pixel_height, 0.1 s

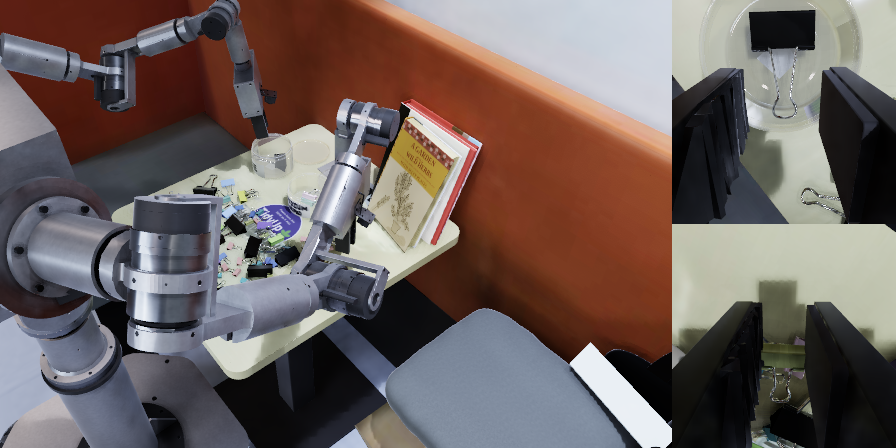R 14 852 846, 0 100 0, -38 0 -93, 18. L -180 820 1192, 14 99 2, 10 0 -99, 30. Camera 939, 0 69 72, 100 1 0

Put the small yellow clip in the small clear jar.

R345243084500501500493 L261128120500500500499
